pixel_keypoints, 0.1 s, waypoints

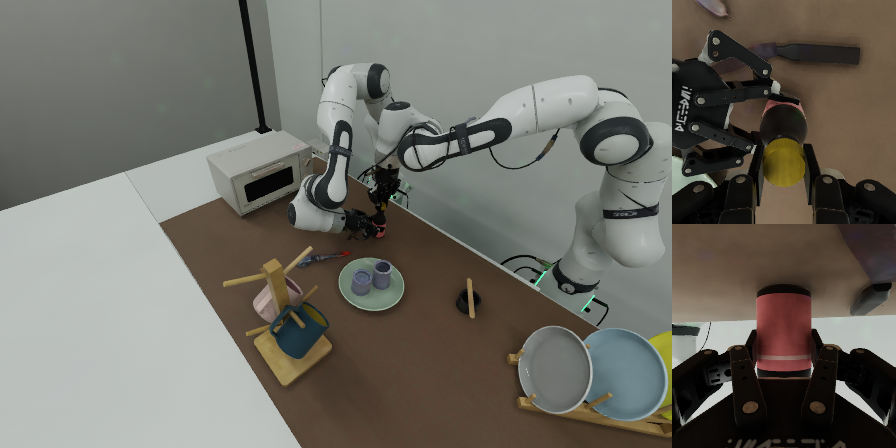R 154 4 1110, 85 11 52, -35 -62 70, 50. L 158 -64 1051, -2 74 67, 77 -41 48, 31. Camera 787, 0 -75 -66

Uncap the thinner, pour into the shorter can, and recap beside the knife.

R515496501543506513540498488 L550434509547475500543479515
